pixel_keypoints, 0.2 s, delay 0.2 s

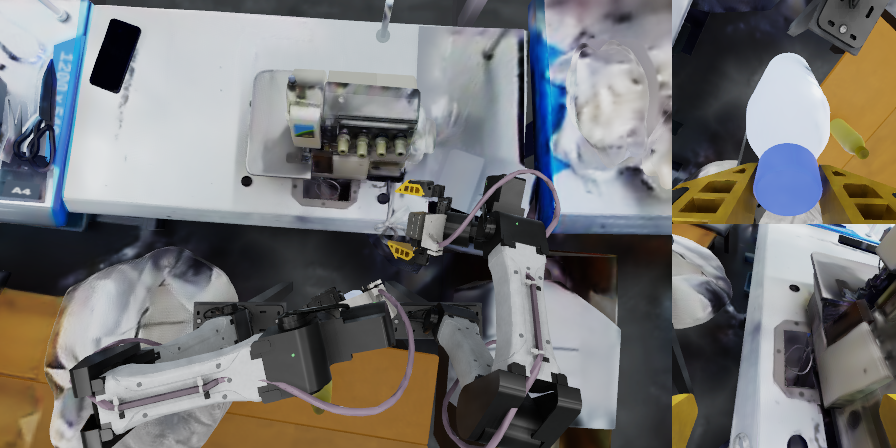R 116 -11 699, -89 -18 42, 11 -97 -21, 94. L 10 163 649, 21 9 97, 45 88 -18, 29. Camera 1166, -1 -7 -100

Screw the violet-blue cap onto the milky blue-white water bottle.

R627510500557533499566449500 L505676599513677585508662578
